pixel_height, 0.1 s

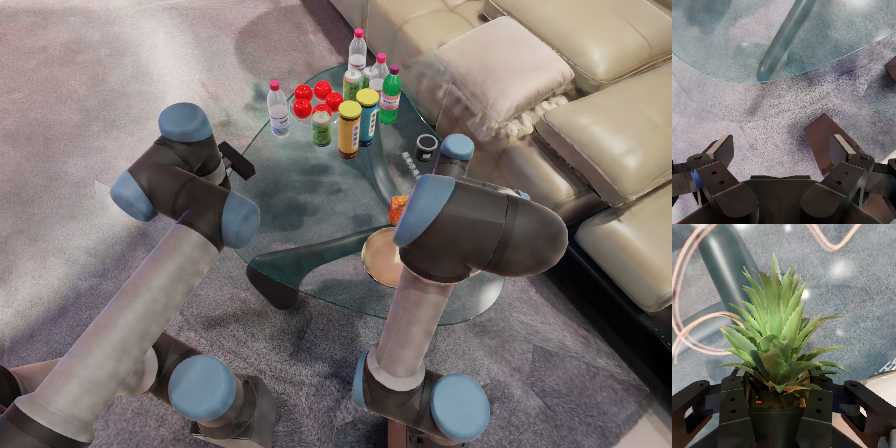R 300 1030 689, 0 100 0, -10 0 -99, 43. L -236 762 487, 1 100 -1, 71 -1 -70, 85. Camera 1081, 1 85 53, 100 -1 0

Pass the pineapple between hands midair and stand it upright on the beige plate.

R434210069500500500460 L225221319
